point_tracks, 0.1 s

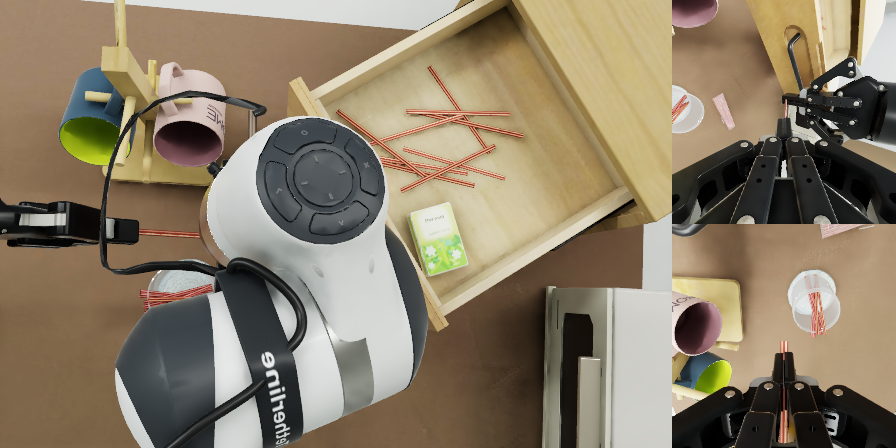R -111 12 678, -29 9 95, 0 100 -9, 3. L -194 7 619, 74 8 66, 67 -8 -74, 3. Camera 1010, 9 -10 -99
0: (244.6, 225.7, 0.563)
1: (225.4, 224.7, 0.679)
2: (225.1, 248.0, 0.677)
10: (-19.9, 221.6, 0.539)
11: (129.3, 231.1, 0.610)
12: (118.4, 233.0, 0.627)

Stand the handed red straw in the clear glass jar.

0: (244.7, 224.6, 0.564)
1: (225.6, 213.8, 0.681)
2: (225.1, 257.1, 0.677)
10: (-20.3, 222.5, 0.538)
11: (128.5, 231.7, 0.610)
12: (118.9, 233.3, 0.625)
